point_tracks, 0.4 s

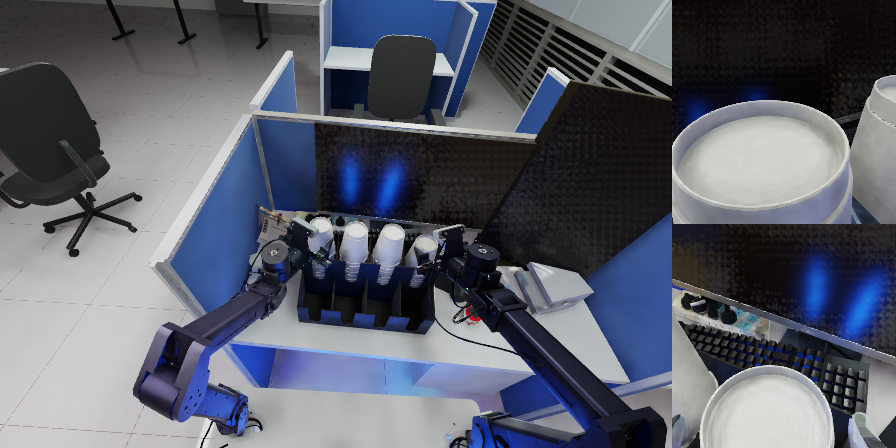R 261 65 765, -32 -42 85, 94 -22 24, 77. L -46 32 791, 57 -57 59, 82 44 -37, 72. Camera 869, 3 -68 -74
0: (459.2, 271.6, 0.663)
1: (414.0, 251.4, 0.753)
2: (444.0, 242.9, 0.777)
10: (292.5, 262.2, 0.720)
11: (333.1, 242.5, 0.774)
12: (307.6, 228.0, 0.808)

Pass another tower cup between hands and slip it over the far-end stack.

0: (475.9, 271.7, 0.587)
1: (419.6, 253.6, 0.669)
2: (450.0, 240.1, 0.701)
10: (289.8, 241.0, 0.651)
11: (333.4, 220.4, 0.706)
12: (307.9, 206.8, 0.737)
